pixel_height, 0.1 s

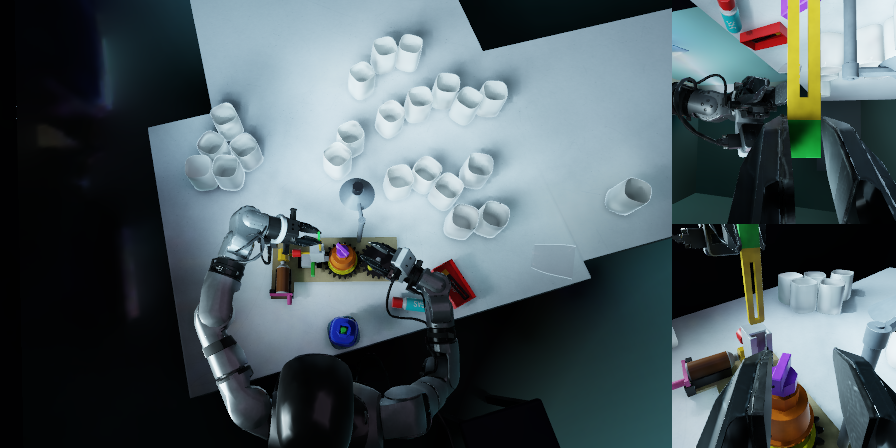R 75 962 267, -86 6 50, 50 -1 87, 32. L -47 916 287, 82 57 -2, 1 2 100, 18. Camera 1150, 0 94 33, 100 0 0

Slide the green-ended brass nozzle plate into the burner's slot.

R369251187500500500501 L317238228500500500482
